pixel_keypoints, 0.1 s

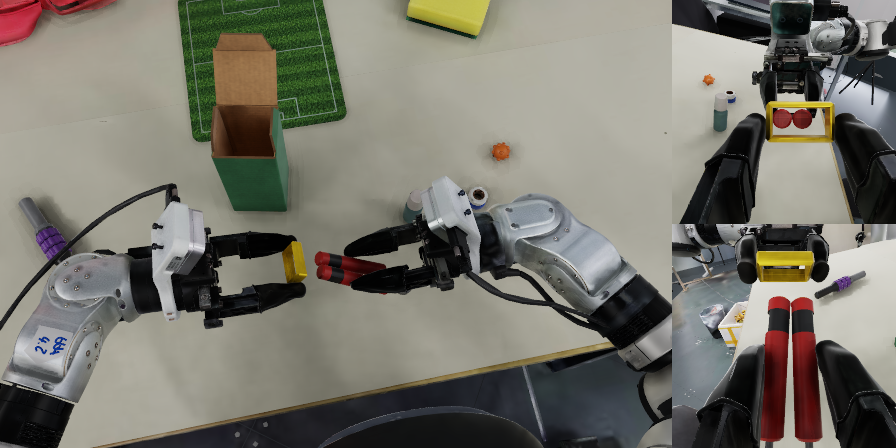R 22 41 573, -98 20 0, -17 -83 54, 30. L -45 37 543, 98 -14 13, 18 82 -55, 36. Camera 672, 0 -35 -94

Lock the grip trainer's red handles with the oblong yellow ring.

R643528499522579511518551483 L315591500452576519448548482
